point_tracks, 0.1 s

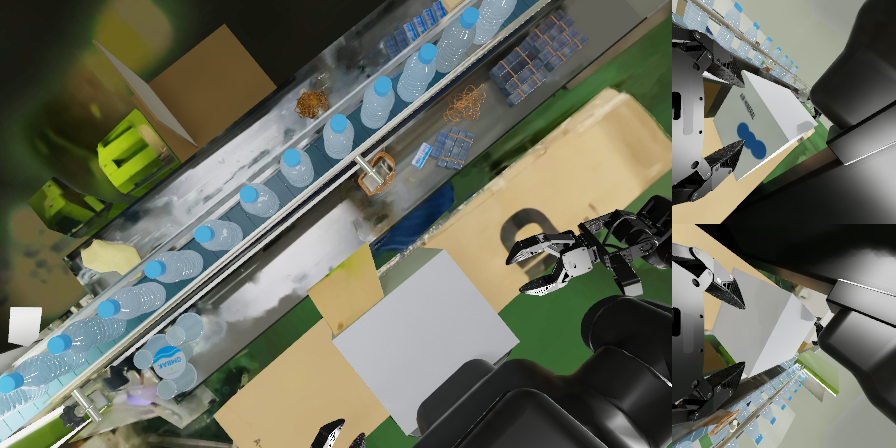R 366 122 821, -84 43 32, -54 -67 -51, 95. L 46 416 810, 54 -76 37, 47 63 61, 95. Camera 1082, 0 -5 -100
0: (560.6, 257.5, 0.782)
1: (511.7, 294.8, 0.850)
2: (495.3, 263.7, 0.791)
10: (327.0, 473.0, 0.765)
11: (368.5, 425.3, 0.845)
12: (345.3, 408.2, 0.775)

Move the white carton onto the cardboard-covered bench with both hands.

done
